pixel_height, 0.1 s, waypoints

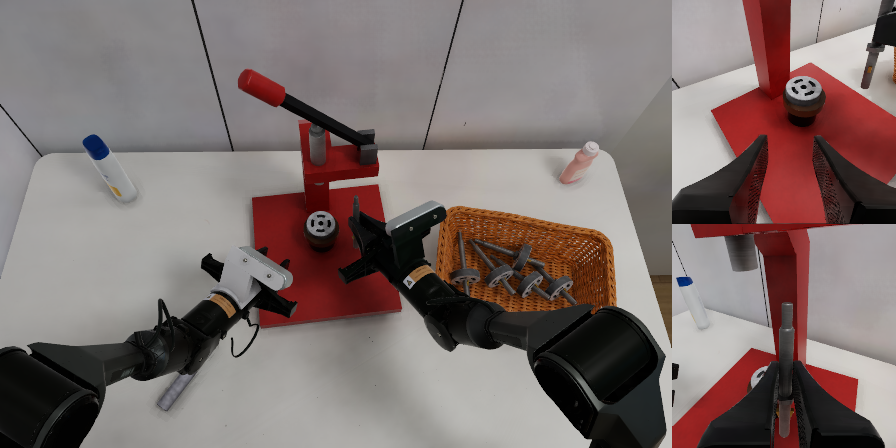R 39 760 407, -57 20 80, 82 8 56, 10. L -100 805 360, 45 46 77, 86 0 -50, 35. Camera 927, 0 88 47, 100 0 0

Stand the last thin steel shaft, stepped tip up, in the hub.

R336205169514495500490 L273261122500501500500
